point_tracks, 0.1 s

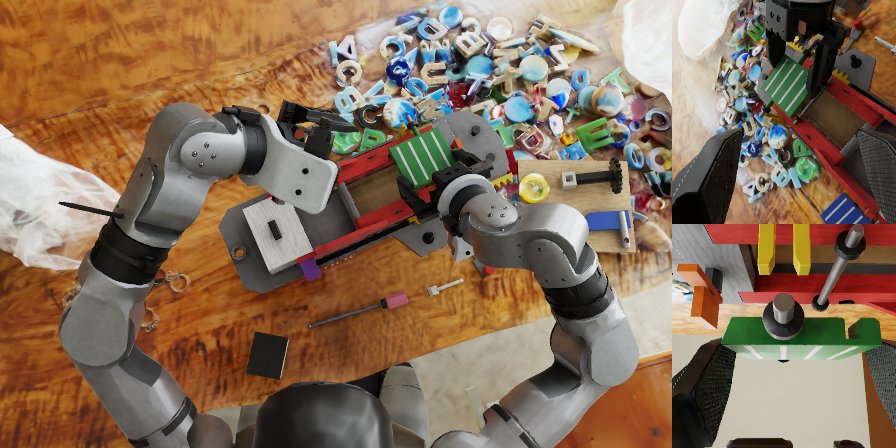R 115 -71 734, -30 -47 83, -91 41 -10, 68. L 6 -64 615, 75 1 66, -32 89 34, 61. Camera 846, 0 -23 -97
0: (476.8, 209.8, 0.634)
1: (460.1, 152.4, 0.738)
2: (396.6, 181.1, 0.730)
10: (243.3, 151.1, 0.535)
11: (329.4, 197.2, 0.628)
12: (354.3, 125.2, 0.601)

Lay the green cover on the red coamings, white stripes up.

0: (476.0, 208.8, 0.639)
1: (445.8, 157.7, 0.740)
2: (411.5, 172.7, 0.736)
10: (243.3, 151.2, 0.535)
11: (329.5, 196.9, 0.628)
12: (354.2, 125.6, 0.601)
